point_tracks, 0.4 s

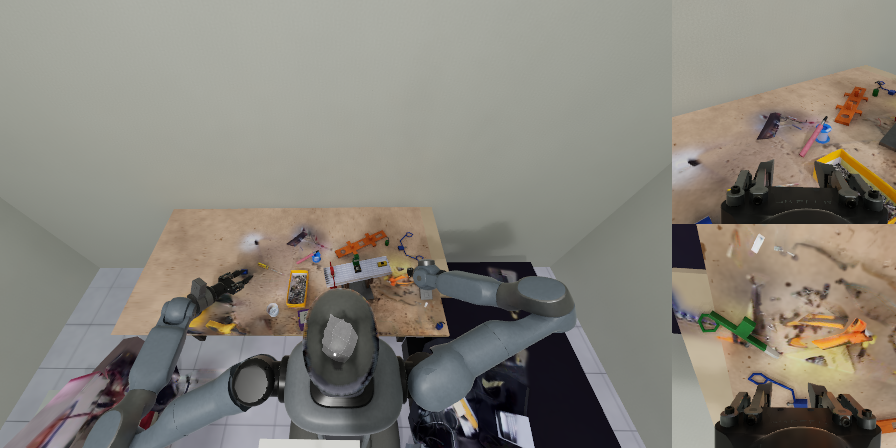R 362 210 1259, 13 8 99, -99 7 13, 39. L -373 211 1161, 52 -28 81, 82 44 -37, 45. Camera 1254, -3 -62 -78
0: (419.5, 272.5, 1.140)
1: (421.7, 269.6, 1.255)
2: (408.5, 270.3, 1.263)
10: (223.3, 287.3, 1.063)
11: (252.9, 278.1, 1.149)
12: (242.1, 270.2, 1.173)

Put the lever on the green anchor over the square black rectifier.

0: (421.4, 282.6, 1.172)
1: (428.6, 281.1, 1.276)
2: (415.8, 276.4, 1.295)
10: (223.3, 287.3, 1.064)
11: (253.0, 278.2, 1.148)
12: (242.0, 270.2, 1.173)
